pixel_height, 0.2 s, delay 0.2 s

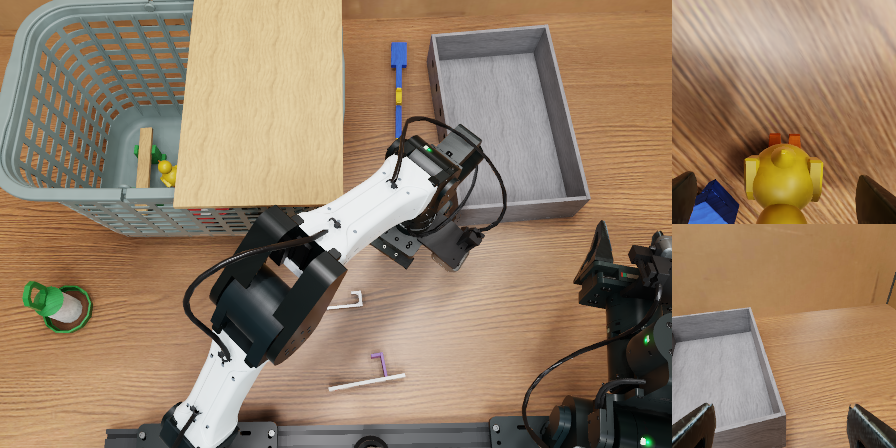R 333 670 222, 20 18 96, 98 0 -20, 63. L 82 853 286, 0 100 1, -57 1 -82, 75. Camera 895, -3 94 34, 100 4 0

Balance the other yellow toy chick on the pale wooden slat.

R629236225500500500501 L405241022499500501501
